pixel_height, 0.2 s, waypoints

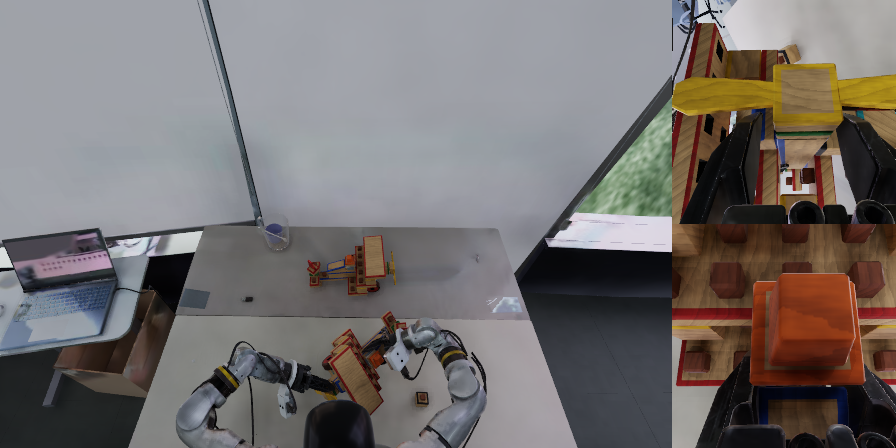R 74 933 343, -82 55 -14, -51 -59 63, 31. L -38 927 266, 85 52 -10, -45 80 39, 39. Camera 1086, -1 76 65, 100 2 0

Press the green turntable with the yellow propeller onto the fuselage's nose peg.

R369356152500500500469 L318384172499499499499
